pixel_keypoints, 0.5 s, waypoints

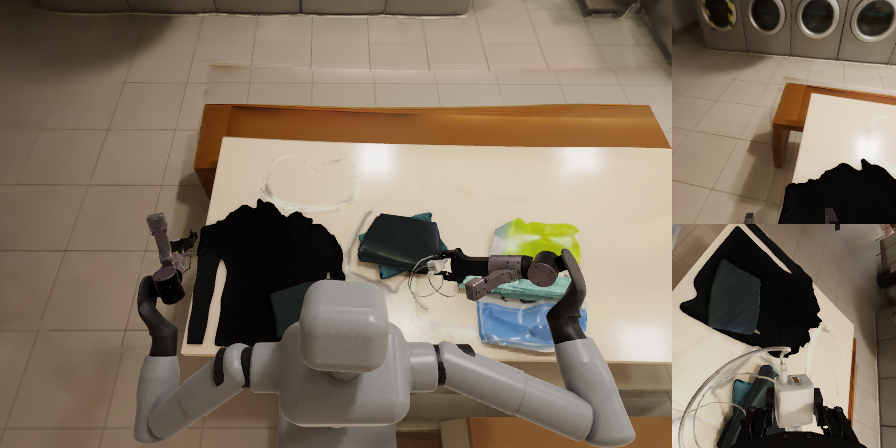R 275 110 1073, -80 4 60, -23 -94 -24, 36. L -484 39 1239, -23 -47 85, 96 -23 13, 71. Camera 1406, 1 -47 -88

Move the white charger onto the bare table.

R602587645574613634572603651 L340551500359514500329524500
